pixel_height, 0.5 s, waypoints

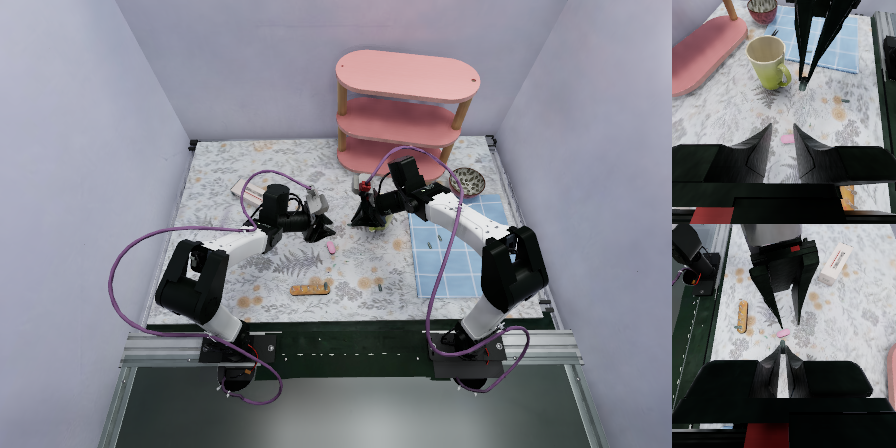R 39 789 478, -89 45 -1, 0 2 100, 6. L -26 839 492, 91 33 25, 26 1 -97, 33. Camera 949, -1 86 51, 100 1 0

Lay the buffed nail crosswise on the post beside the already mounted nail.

R354221161500500500496 L340215197497528502491
